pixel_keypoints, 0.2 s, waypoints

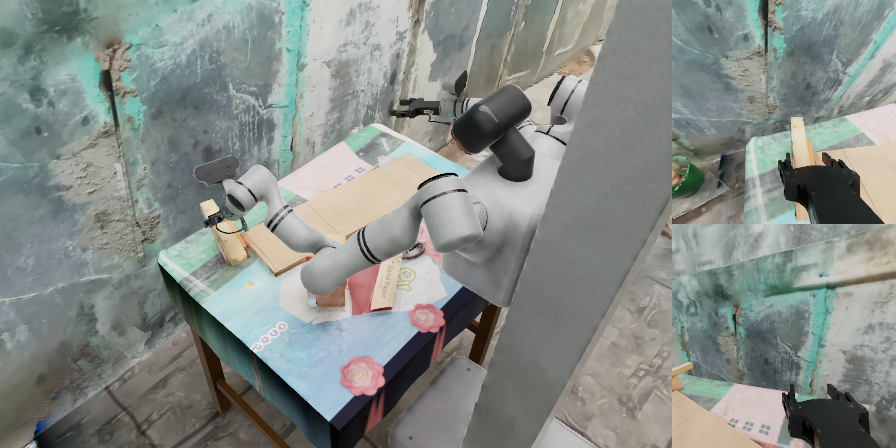R 191 -347 1614, -85 -12 52, 48 -59 65, 64. L -275 -14 1325, -34 15 93, 86 -36 37, 64. Camera 1040, 0 -73 -69

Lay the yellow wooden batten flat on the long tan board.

L396481504403484504372502504
